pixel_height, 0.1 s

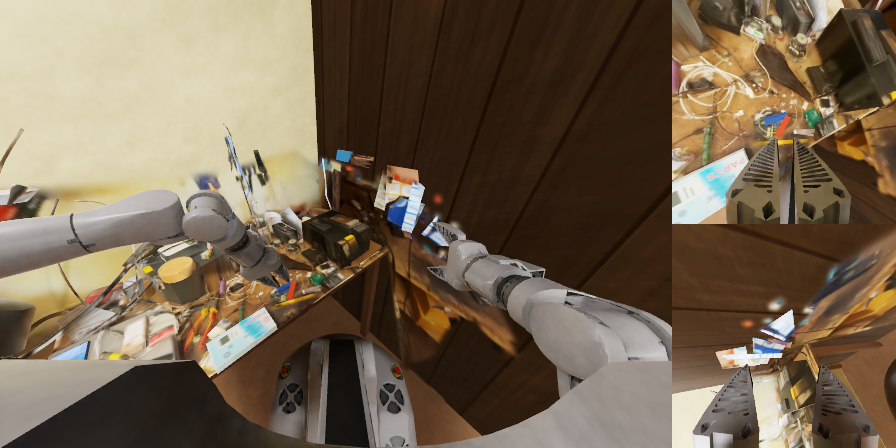R 276 316 423, 0 35 94, -1 94 -35, 119. L -175 471 438, 21 91 35, 89 -33 32, 26. Base. Camera 573, 0 50 87, 100 0 0

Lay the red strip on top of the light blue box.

L285283094495507503501 B500500500
